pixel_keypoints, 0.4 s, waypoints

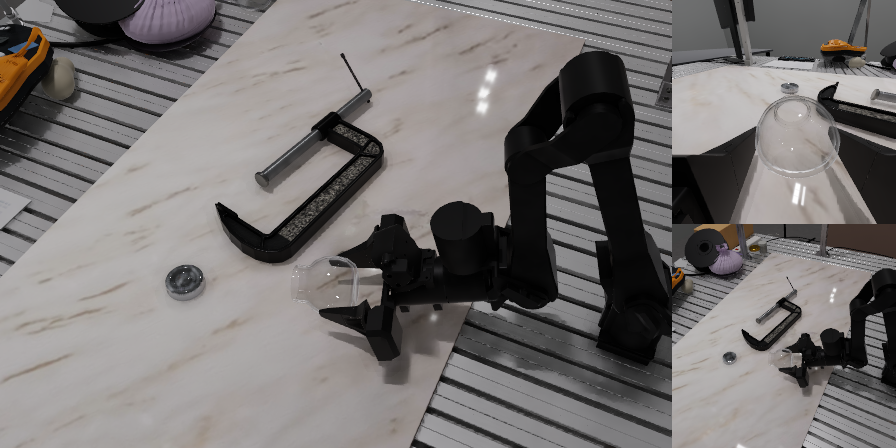R -3 81 868, -94 10 32, 15 -74 65, 73. Camera 737, -4 -67 -74

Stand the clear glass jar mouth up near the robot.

R591585503491647498504547508
